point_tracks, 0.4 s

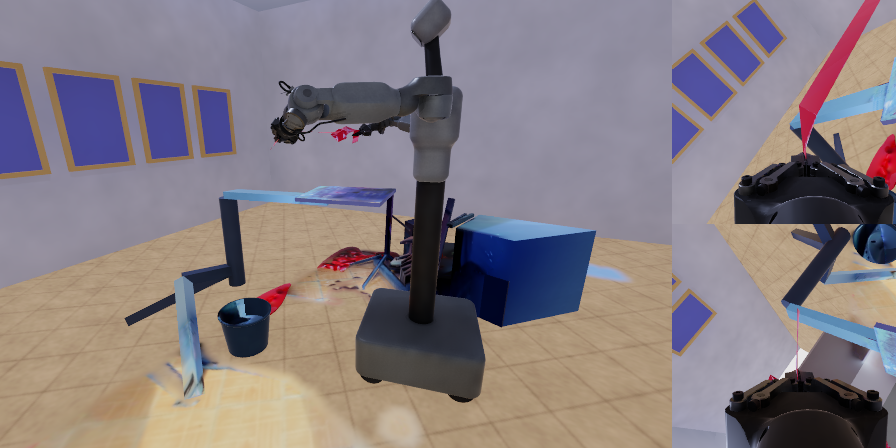R 106 -550 1997, -86 42 -30, 52 73 -44, 2. L -204 -284 1099, -44 6 90, 77 54 34, 2. Camera 311, -2 -96 -29
0: (369.1, 128.6, 2.033)
1: (352.1, 134.0, 2.002)
2: (354.1, 136.2, 1.993)
10: (286.8, 129.3, 0.992)
11: (279.0, 142.7, 1.103)
12: (273.5, 138.6, 1.096)

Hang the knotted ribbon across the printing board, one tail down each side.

0: (371.0, 130.9, 2.027)
1: (354.1, 136.7, 1.997)
2: (355.9, 138.7, 1.988)
10: (291.2, 133.7, 0.990)
11: (282.4, 146.6, 1.101)
12: (277.5, 143.1, 1.094)
